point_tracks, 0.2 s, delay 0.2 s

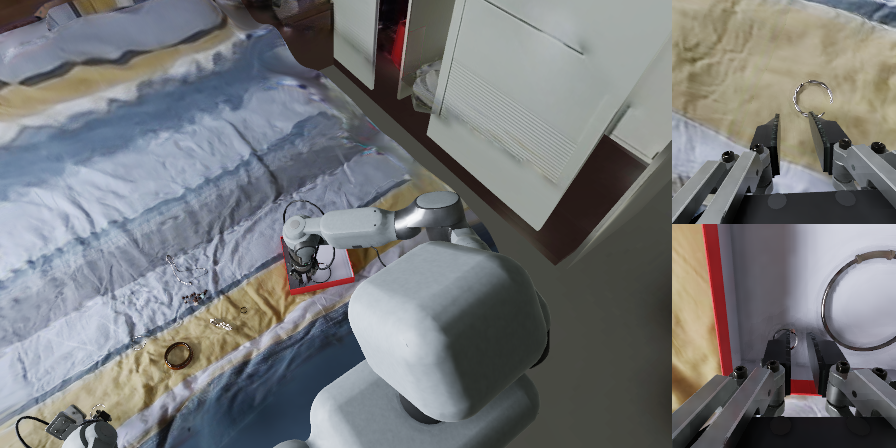R -98 184 1343, 0 56 83, 97 -20 14, 17. L -619 510 1080, -45 25 86, 52 -71 48, 23. Camera 1228, 0 -57 -82
0: (302.7, 263.6, 1.244)
1: (299.3, 283.2, 1.340)
2: (310.7, 280.7, 1.345)
10: (90.9, 432.0, 0.977)
11: (99.9, 416.3, 1.091)
12: (86.4, 432.1, 1.070)

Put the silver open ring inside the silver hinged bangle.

0: (302.0, 265.1, 1.243)
1: (301.4, 284.2, 1.341)
2: (307.6, 282.8, 1.344)
10: (90.8, 432.0, 0.977)
11: (99.7, 416.5, 1.090)
12: (86.6, 431.9, 1.070)
